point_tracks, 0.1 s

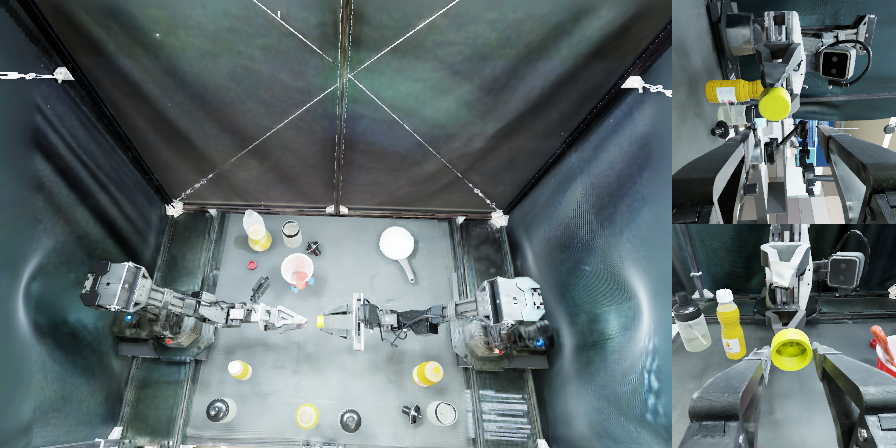R -33 267 1047, -100 -1 2, 1 -90 43, 31. L -90 267 1036, 100 4 2, 4 -44 -90, 50. Camera 1250, 2 -44 -90
0: (367.7, 322.1, 1.045)
1: (323.6, 331.2, 1.036)
2: (324.1, 312.4, 1.058)
10: (258.5, 321.0, 1.034)
11: (302.3, 319.8, 1.005)
12: (303.4, 325.1, 1.068)

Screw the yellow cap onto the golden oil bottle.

0: (367.2, 321.8, 1.041)
1: (323.1, 324.9, 1.037)
2: (323.3, 317.5, 1.046)
10: (259.2, 320.7, 1.034)
11: (303.0, 319.4, 1.005)
12: (304.1, 324.7, 1.068)
